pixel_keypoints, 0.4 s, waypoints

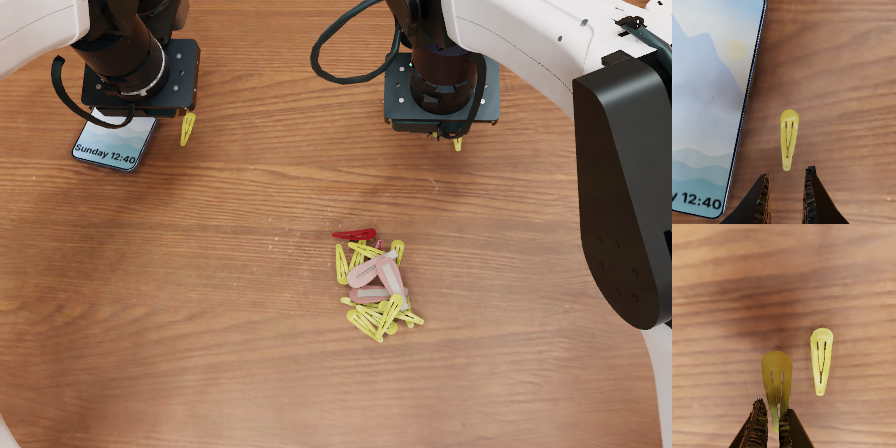R 99 -99 772, 6 27 96, 100 3 -7, 9. L -167 -119 782, 8 20 98, 100 3 -8, 15. Camera 699, -6 -44 -90

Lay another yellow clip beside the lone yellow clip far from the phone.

R607269504588351503608352504 L297252500351325500322324500
